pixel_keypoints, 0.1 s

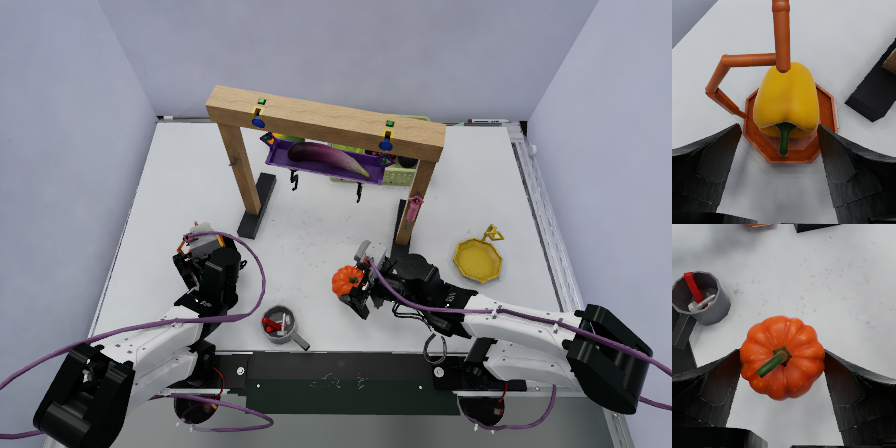R 34 131 902, -83 -18 53, 46 -75 47, 81. L -310 79 976, -46 -54 70, 88 -37 29, 80. Camera 944, 1 -51 -86

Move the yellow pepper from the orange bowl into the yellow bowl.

R564609500509604511521571490 L386592496393532494356554499
